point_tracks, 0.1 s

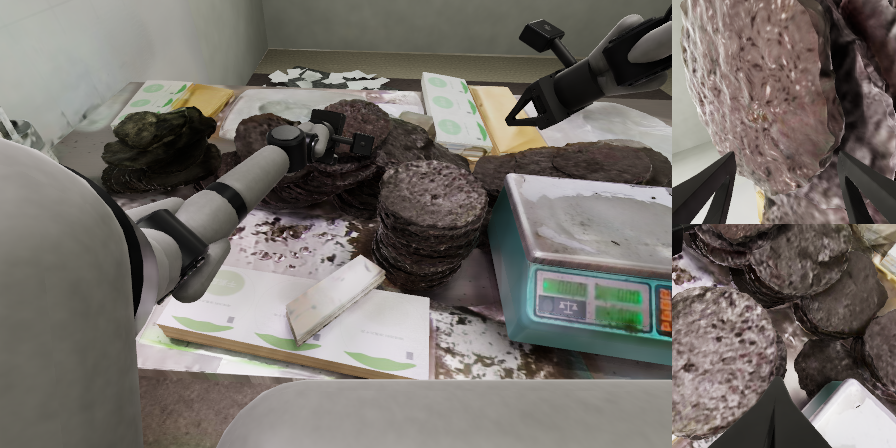R 295 -174 555, -38 16 91, 81 -41 41, 0. L -4 -196 777, 28 -15 95, -21 96 21, 64. Base. Camera 628, 0 -70 -72
0: (590.0, 80.0, 0.445)
1: (509.1, 121.3, 0.551)
2: (516.3, 117.9, 0.559)
10: (317.1, 134.7, 0.663)
11: (330.6, 158.1, 0.786)
12: (338.0, 122.0, 0.768)
base: (0.000, 0.000, 0.000)

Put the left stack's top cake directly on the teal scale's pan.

0: (590.1, 80.0, 0.445)
1: (509.3, 121.4, 0.551)
2: (516.5, 118.0, 0.559)
10: (317.6, 135.0, 0.656)
11: (331.5, 158.0, 0.779)
12: (339.1, 121.4, 0.760)
